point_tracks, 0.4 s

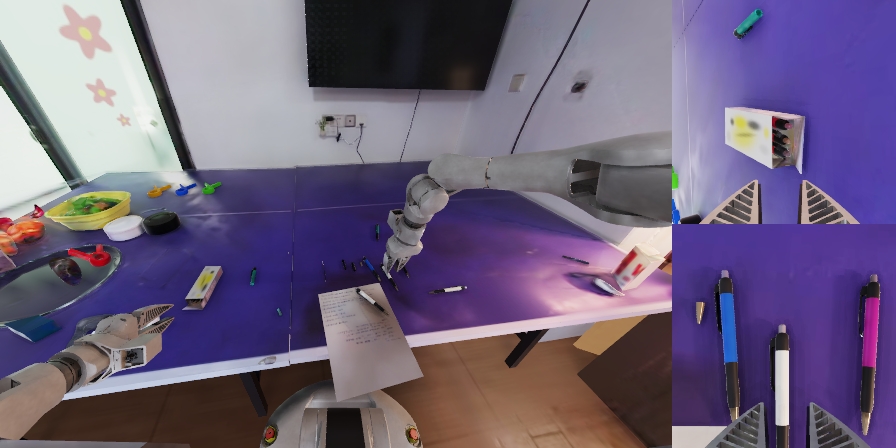R 195 155 794, -6 68 73, 97 -13 21, 27. L -455 241 615, -4 -2 100, 1 100 2, 26. Base. Camera 610, 1 -84 -55
0: (401.5, 247.5, 0.707)
1: (385.9, 269.7, 0.790)
2: (398.3, 267.4, 0.799)
10: (128.0, 336.4, 0.495)
11: (167.0, 322.1, 0.616)
12: (166.6, 305.2, 0.615)
base: (0.000, 0.000, 0.000)

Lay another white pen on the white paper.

0: (399.5, 252.6, 0.720)
1: (384.0, 273.8, 0.803)
2: (396.3, 271.4, 0.813)
10: (127.9, 336.5, 0.495)
11: (167.0, 322.5, 0.616)
12: (166.5, 304.8, 0.615)
